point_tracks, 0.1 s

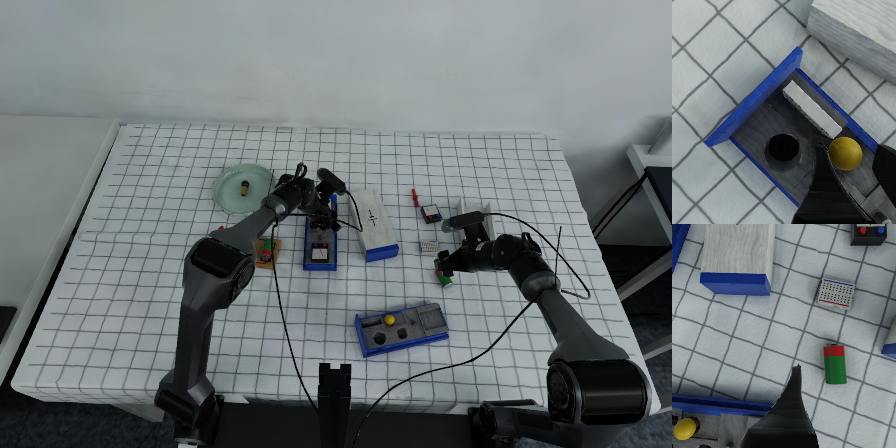R 263 79 915, -21 14 97, 95 -22 24, 70. L -27 -13 1059, 25 28 93, 70 61 -37, 35. Camera 928, 1 -56 -83
0: (483.2, 256.0, 0.799)
1: (435.5, 264.3, 0.905)
2: (470.7, 254.7, 0.926)
10: (311.5, 203.8, 0.948)
11: (332.9, 225.5, 1.049)
12: (318.3, 212.8, 1.070)

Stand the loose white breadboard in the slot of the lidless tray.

0: (468.8, 236.2, 0.837)
1: (428.5, 252.9, 0.943)
2: (464.6, 247.2, 0.958)
10: (304.3, 201.1, 0.914)
11: (327.8, 223.4, 1.015)
12: (312.6, 210.1, 1.036)
